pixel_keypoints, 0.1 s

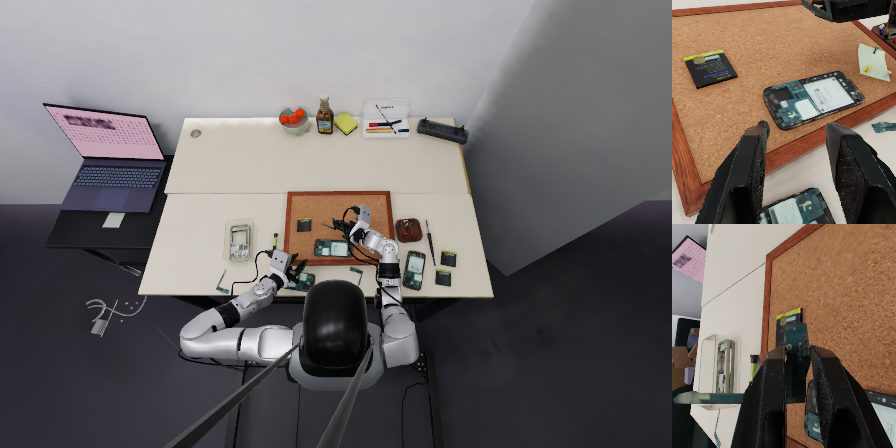R 3 -1 996, -63 -34 70, 64 28 72, 14. L -113 110 941, 53 -49 69, 85 35 -40, 33. Camera 1002, -1 -44 -90

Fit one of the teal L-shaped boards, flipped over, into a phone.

R526523504496500491499505486 L435573508471545483457530490
